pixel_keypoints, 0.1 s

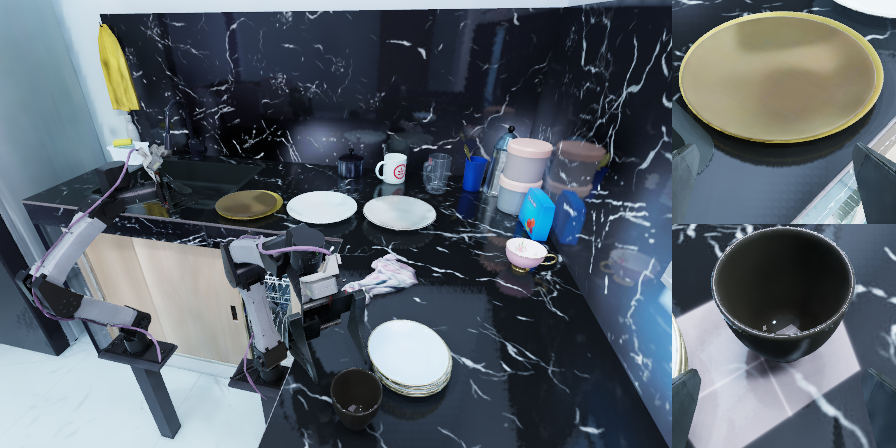R 7 232 577, 42 62 -66, -91 22 -36, 87. L -454 -94 1085, 85 -28 45, 53 42 -74, 82. Camera 549, 0 -87 -49

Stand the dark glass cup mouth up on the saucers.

R477626503532694505471729503 L315470502360466499353447505
